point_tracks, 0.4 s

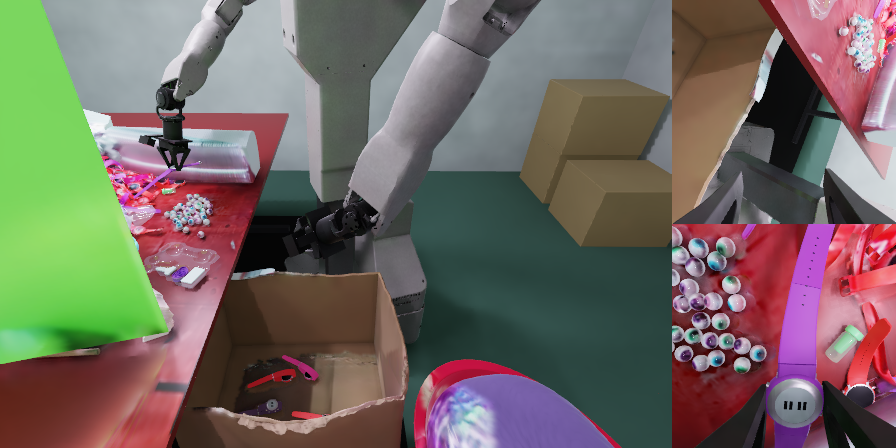R -525 -188 1198, -10 93 35, -85 -27 46, 33. L -75 37 847, -62 25 75, -38 -93 -1, 49. Base. Camera 633, 0 -83 -56
0: (172.8, 128.6, 1.156)
1: (180.0, 167.9, 1.186)
2: (169.4, 164.7, 1.210)
10: (335.6, 227.8, 0.757)
11: (297.7, 226.3, 0.847)
12: (309.1, 254.2, 0.847)
base: (0.000, 0.000, 0.000)

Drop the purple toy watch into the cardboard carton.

0: (174.5, 115.0, 1.147)
1: (176.1, 154.3, 1.172)
2: (172.1, 153.4, 1.181)
10: (317.9, 213.7, 0.770)
11: (280.4, 207.8, 0.854)
12: (291.3, 236.0, 0.863)
